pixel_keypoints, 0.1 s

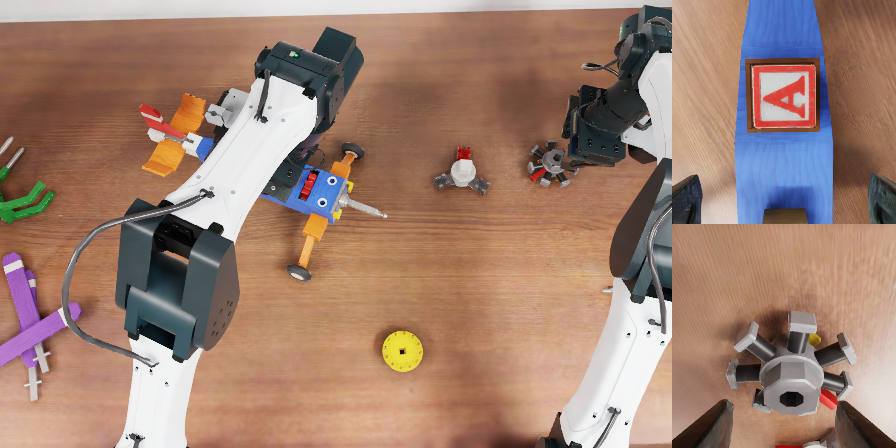R 349 -112 937, -16 31 94, -15 93 -34, 50. L -87 -85 870, -31 21 92, 38 -87 33, 82. Camera 904, -1 -36 -93

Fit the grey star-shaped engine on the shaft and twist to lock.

R771340515726365514726430511 L459364500453362501421457499
